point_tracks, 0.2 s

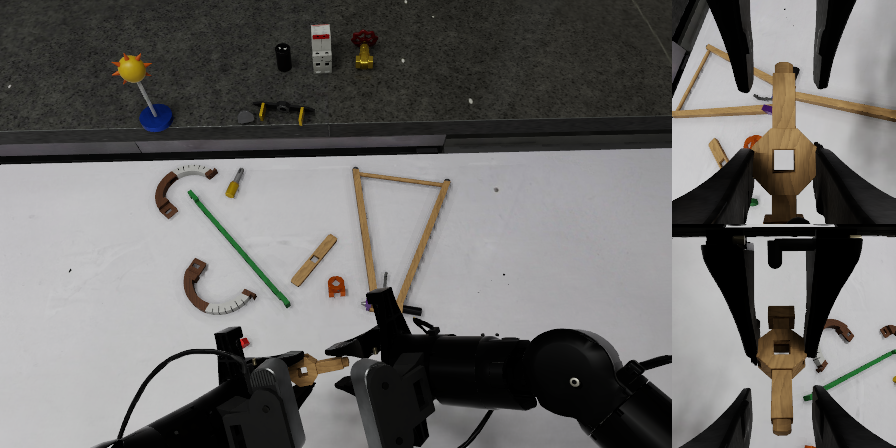R 6 152 489, -76 18 62, -25 -97 -2, 29. L -44 166 502, 61 -17 78, 25 97 2, 31. Camera 710, 0 -48 -88
0: (443.3, 366.9, 0.414)
1: (347.5, 387.4, 0.489)
2: (336.2, 343.5, 0.488)
10: (205.7, 431.4, 0.408)
11: (301.8, 396.9, 0.502)
12: (290.2, 351.9, 0.501)

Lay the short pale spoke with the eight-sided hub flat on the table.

0: (434.0, 367.1, 0.422)
1: (341.7, 387.0, 0.498)
2: (330.6, 344.3, 0.497)
10: (205.9, 431.4, 0.408)
11: (298.2, 383.2, 0.502)
12: (293.7, 365.7, 0.501)
